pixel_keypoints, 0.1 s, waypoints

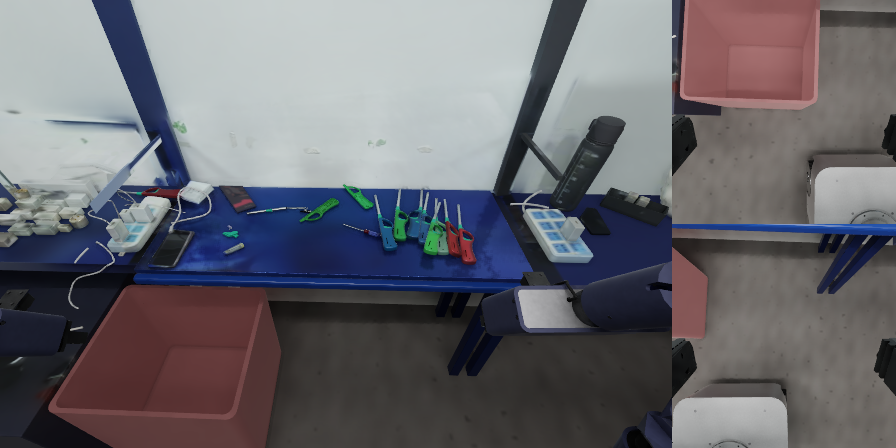R 262 140 464, 1 37 93, 100 -1 -1, 82. L -408 161 451, 1 37 93, 100 -1 0, 82. Base. Camera 693, -1 -74 -67

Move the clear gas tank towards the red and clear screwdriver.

R735629500645643500715642500 L129665500249669500177670500 B519497500
